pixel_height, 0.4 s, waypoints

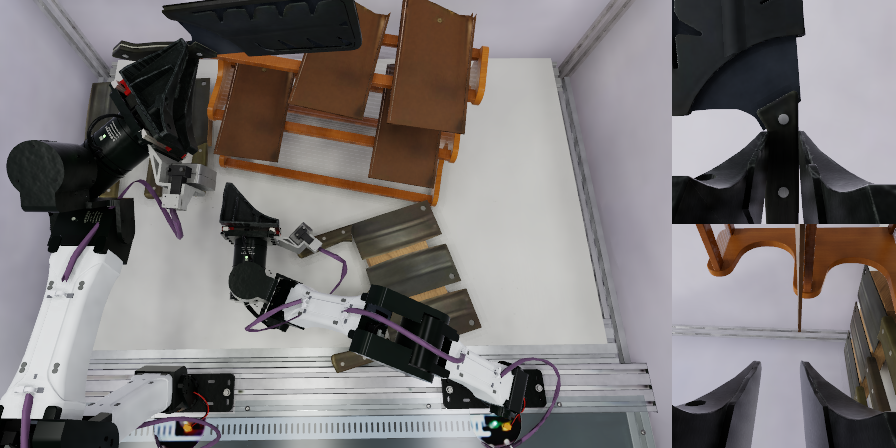R -174 711 291, 3 -6 100, -5 100 6, 30. L -173 420 342, 80 -28 54, 22 96 17, 22. Camera 885, 1 95 31, 100 -1 0

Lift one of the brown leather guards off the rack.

R247178163497506493499 L187060466500500500478
